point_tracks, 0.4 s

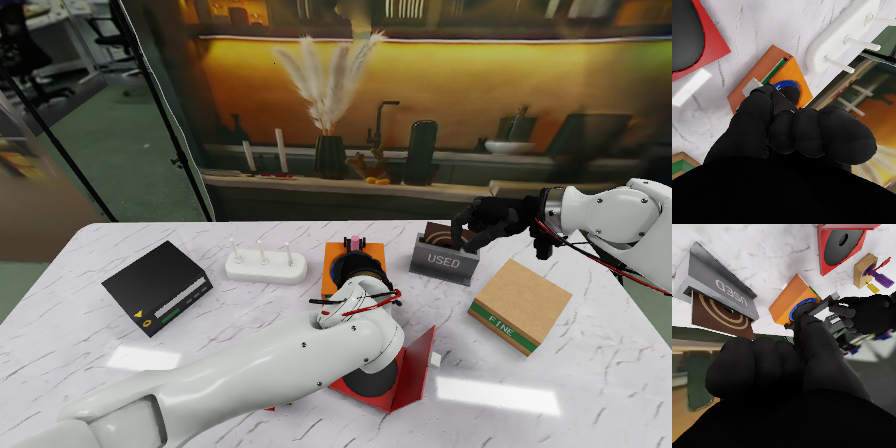R 243 44 614, -78 62 7, 24 39 -89, 0, tips 14 -142 183, 12 -160 185, 10 -130 121, 20 -128 110, 29 -125 98. L 47 156 663, -13 70 70, -1 -71 71, 0, tips -21 154 175, -28 168 177, -16 137 116, -2 136 108, 9 134 100. Camera 702, -2 -71 -71
0: (507.6, 208.4, 0.606)
1: (455.3, 243.8, 0.623)
2: (461.2, 248.3, 0.605)
3: (0.014, -0.142, 0.183)
4: (0.012, -0.160, 0.185)
5: (0.010, -0.130, 0.121)
6: (0.020, -0.128, 0.110)
7: (0.029, -0.125, 0.098)
10: (369.3, 262.3, 0.578)
11: (357.4, 292.6, 0.670)
12: (357.9, 300.7, 0.655)
13: (-0.021, 0.154, 0.175)
14: (-0.028, 0.168, 0.177)
15: (-0.016, 0.137, 0.116)
16: (-0.002, 0.136, 0.108)
17: (0.009, 0.134, 0.100)

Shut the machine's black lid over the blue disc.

0: (507.5, 208.5, 0.606)
1: (455.2, 243.8, 0.623)
2: (461.2, 248.4, 0.605)
10: (375.7, 272.3, 0.593)
11: (357.6, 300.0, 0.682)
12: (358.0, 308.2, 0.668)
13: (-0.022, 0.155, 0.175)
14: (-0.028, 0.169, 0.177)
